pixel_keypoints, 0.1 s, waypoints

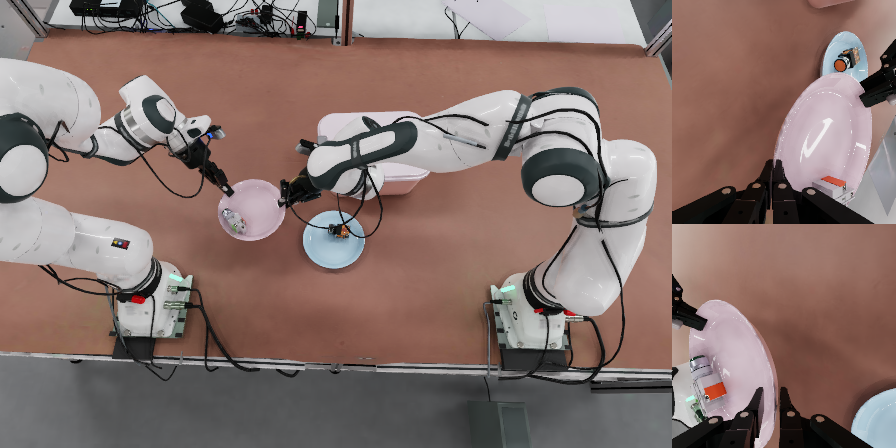R -142 -59 1085, -65 43 62, 73 12 68, 18. L -302 -92 1102, 49 66 57, 62 19 -76, 4. Camera 1118, 2 -40 -92

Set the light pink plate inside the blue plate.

R481433486447464484461467490 L364403501394452503393451497
